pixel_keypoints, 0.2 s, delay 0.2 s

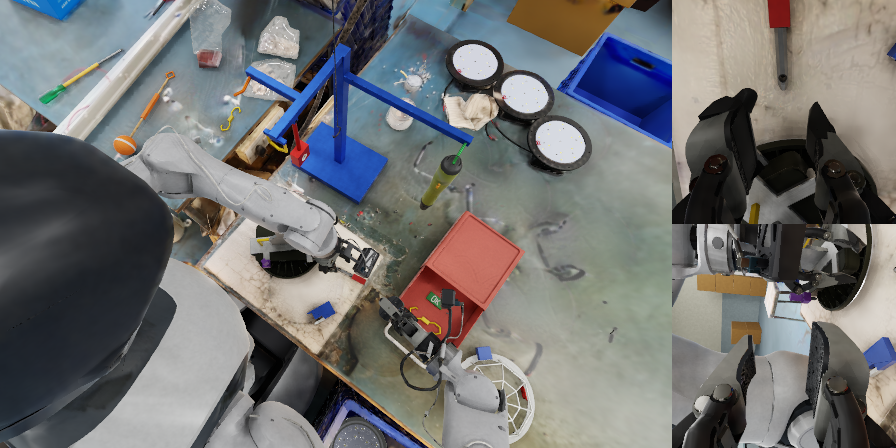R 111 178 759, -66 -63 41, 30 28 91, 34. L 3 107 912, 24 41 88, -47 84 -27, 29. Camera 992, 0 -31 -95

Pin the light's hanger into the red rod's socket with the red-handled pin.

R590692592555631561553631568 L490536500496572499506545501
